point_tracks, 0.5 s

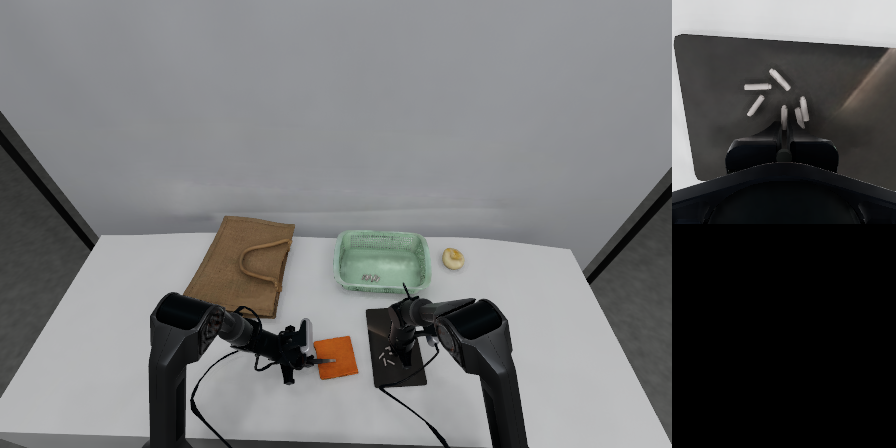R 171 351 989, 2 68 74, -11 -73 68, 4. L -73 365 955, 62 48 61, -7 -75 66, 13. Camera 989, -2 -67 -74
0: (403.2, 331.3, 0.901)
1: (399.1, 355.3, 0.981)
2: (397.1, 347.1, 0.997)
10: (276.0, 348.6, 0.882)
11: (308.5, 354.7, 0.966)
12: (308.7, 366.9, 0.945)

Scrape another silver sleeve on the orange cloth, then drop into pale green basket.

0: (390.3, 327.6, 0.882)
1: (388.0, 351.4, 0.964)
2: (385.4, 344.5, 0.977)
10: (275.9, 348.5, 0.882)
11: (308.4, 357.0, 0.962)
12: (308.6, 364.5, 0.949)
